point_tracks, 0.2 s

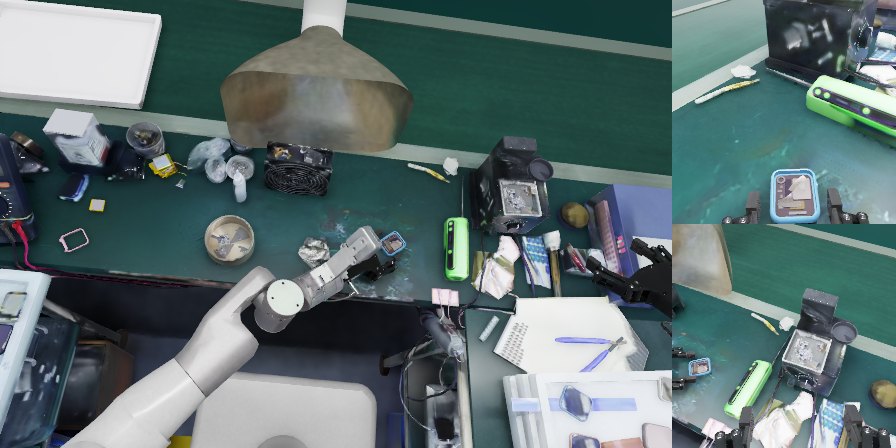R 388 46 630, -35 -52 78, 93 -31 21, 70. L 93 45 889, 73 -34 59, 57 79 -24, 52. Camera 847, 11 -36 -93
0: (704.8, 316.9, 0.536)
1: (592.7, 268.4, 0.621)
2: (645.2, 247.2, 0.640)
10: (339.3, 272.9, 0.818)
11: (395.6, 262.6, 0.880)
12: (373.3, 232.7, 0.898)

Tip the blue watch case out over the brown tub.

10: (341.8, 272.8, 0.824)
11: (397.6, 262.5, 0.886)
12: (375.5, 232.9, 0.904)
